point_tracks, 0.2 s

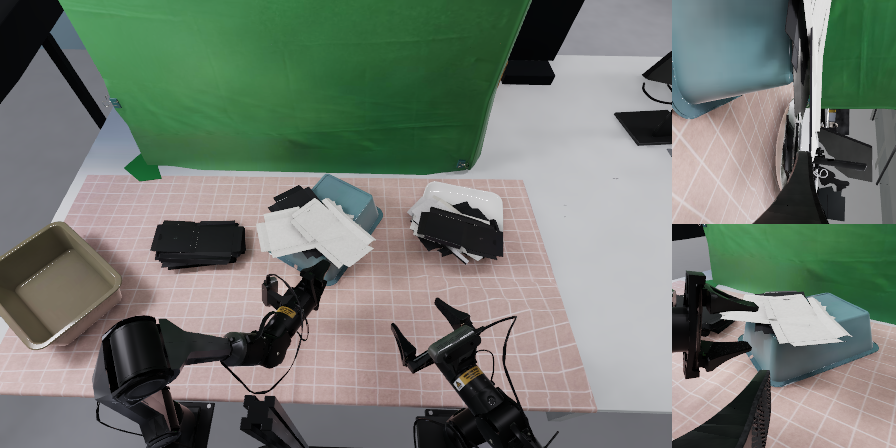R 160 182 748, -48 -62 61, 87 -41 27, 100. L -33 116 880, 48 -56 68, 14 -71 -69, 59. Camera 941, 0 -56 -83
0: (460.9, 370.6, 0.675)
1: (393.0, 332.5, 0.732)
2: (443.3, 303.4, 0.765)
10: (292.6, 312.6, 0.798)
11: (323.8, 263.9, 0.853)
12: (319.8, 285.4, 0.907)

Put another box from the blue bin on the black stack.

0: (460.9, 370.6, 0.675)
1: (393.0, 332.4, 0.732)
2: (443.2, 303.3, 0.765)
10: (299.5, 306.5, 0.822)
11: (329.0, 258.9, 0.875)
12: (325.1, 280.0, 0.930)
